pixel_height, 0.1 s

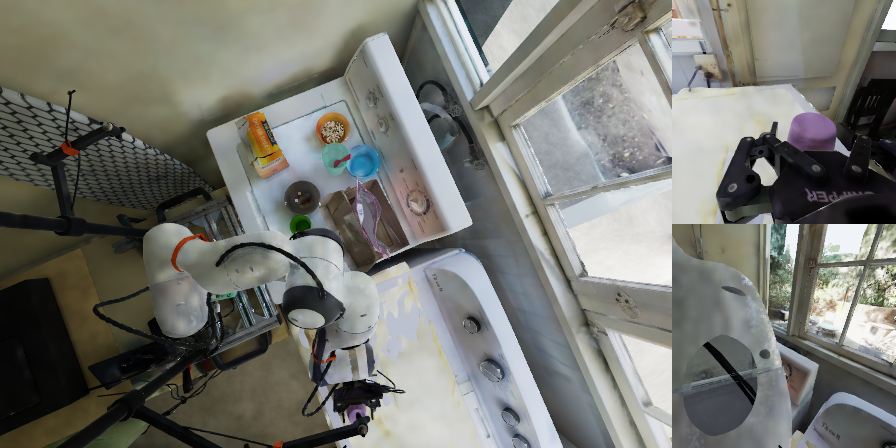R 74 1104 -550, 11 27 -96, -99 0 -11, 89. Camera 1171, 0 100 8, 100 0 0

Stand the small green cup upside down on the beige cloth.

R358420068500500500501
